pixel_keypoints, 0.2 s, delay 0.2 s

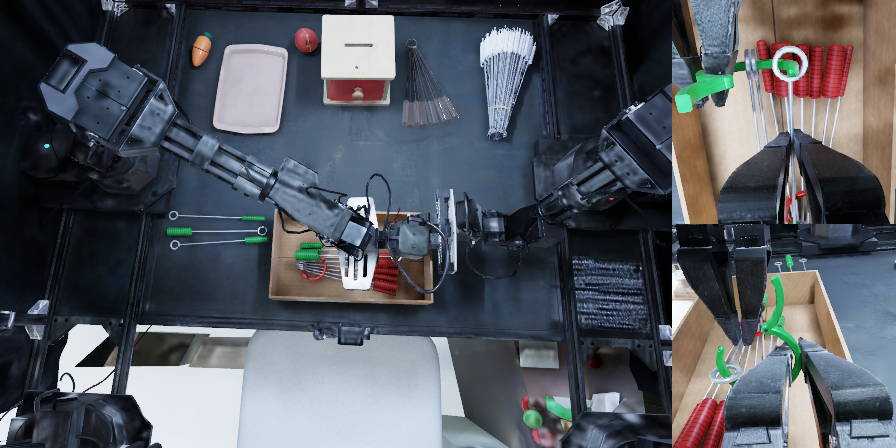R 104 14 753, -99 -2 10, 4 -96 26, 3. L 59 57 754, 28 27 92, -6 96 -26, 1. Camera 831, -1 -25 -97

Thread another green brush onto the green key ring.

R623513500556518501556504499 L516524502531560500532532505
